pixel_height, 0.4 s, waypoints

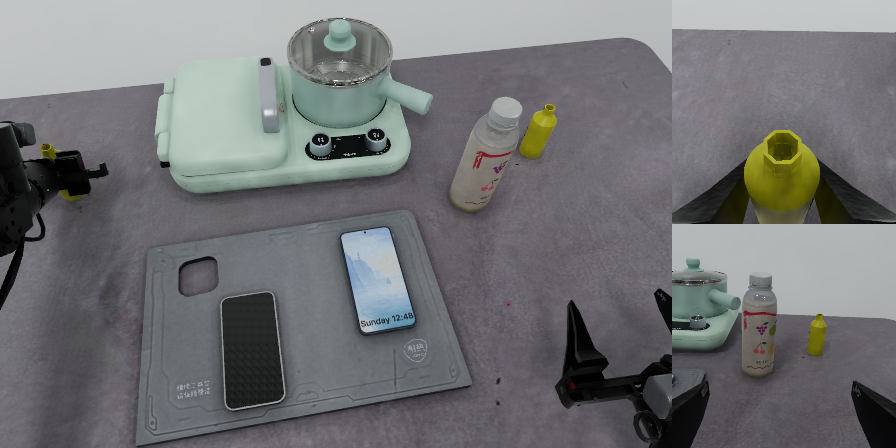R 278 444 210, -12 7 99, 99 -5 12, 88. L -401 535 477, -16 53 83, 98 0 19, 36. Camera 607, 0 82 57, 100 0 0

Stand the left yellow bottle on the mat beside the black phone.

L047152107502500500464
